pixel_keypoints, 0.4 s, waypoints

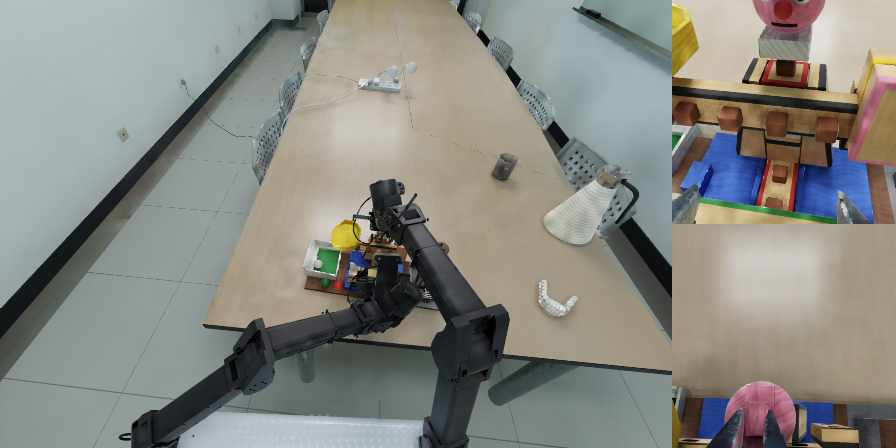R 137 -10 825, 10 -3 99, 99 13 -10, 10. L 124 124 834, 2 -49 87, 100 6 2, 67. Camera 820, 2 -67 -74

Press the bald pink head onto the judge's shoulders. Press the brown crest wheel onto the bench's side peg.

R550500506544496504552498505 L549610500560567500527564500
